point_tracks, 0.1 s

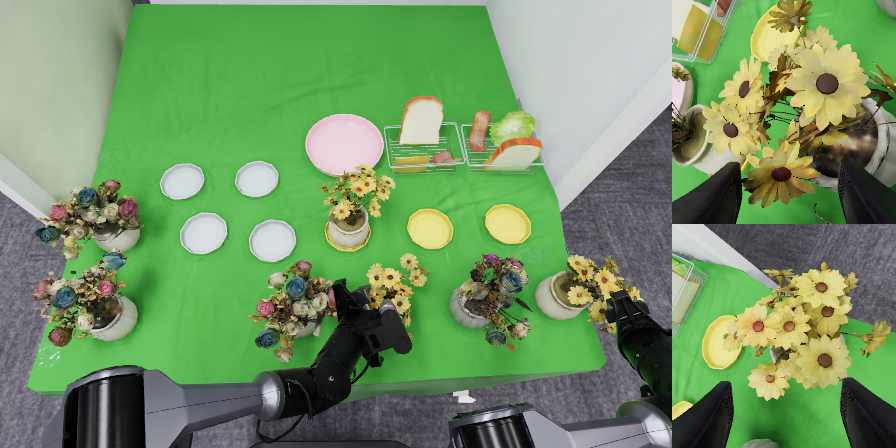R 464 151 639, 28 -27 92, 49 86 11, 56. L 66 142 729, 38 -36 85, 41 89 20, 50. Camera 855, 1 -47 -88
0: (659.7, 362.3, 0.529)
1: (614.9, 297.9, 0.635)
2: (634.4, 337.7, 0.644)
10: (348.7, 341.7, 0.627)
11: (379.2, 317.7, 0.736)
12: (364.2, 285.0, 0.723)

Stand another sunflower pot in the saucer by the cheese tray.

0: (657.2, 368.1, 0.538)
1: (614.2, 303.5, 0.644)
2: (631.6, 342.6, 0.653)
10: (348.6, 341.6, 0.627)
11: (379.2, 317.7, 0.736)
12: (364.1, 284.9, 0.722)
